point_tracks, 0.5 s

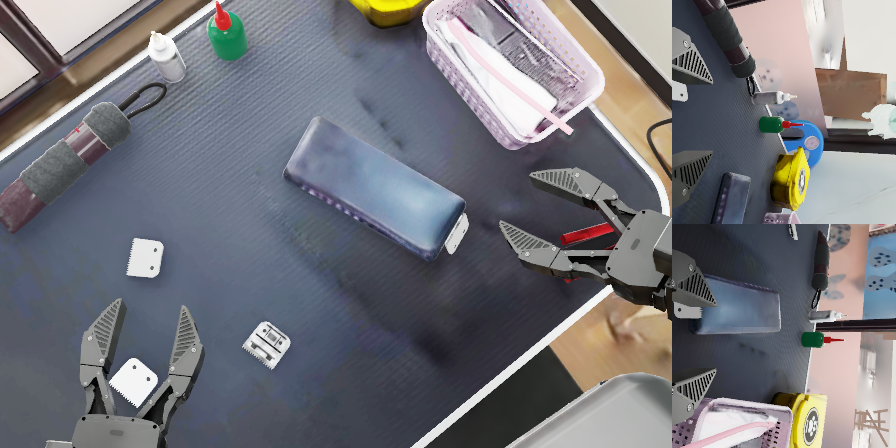R 207 -20 873, -72 -38 58, 56 -82 16, 60. L -194 93 835, 10 -86 49, 99 11 -2, 63. Camera 960, 0 -19 -98
0: (624.2, 249.3, 0.804)
1: (504.2, 235.0, 0.867)
2: (541.6, 176.6, 0.879)
10: (126.2, 424.7, 0.776)
11: (191.5, 316.7, 0.834)
12: (113.9, 308.2, 0.836)

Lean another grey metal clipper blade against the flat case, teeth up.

0: (649.3, 202.8, 0.768)
1: (523.7, 190.1, 0.836)
2: (565.7, 129.9, 0.847)
10: (157.1, 440.2, 0.789)
11: (241.3, 352.9, 0.855)
12: (171.9, 326.6, 0.861)
